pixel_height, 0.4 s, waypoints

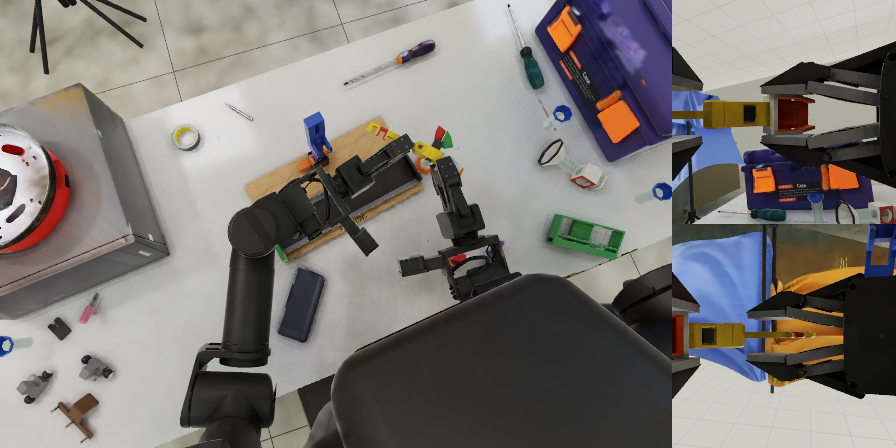R 185 640 222, -30 -15 94, -2 -99 -16, 34. L 115 634 259, 84 -10 54, 1 99 17, 33. Camera 893, 0 98 19, 100 0 0

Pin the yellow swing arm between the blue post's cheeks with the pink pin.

R442168253500500500466 L323190249479461494501
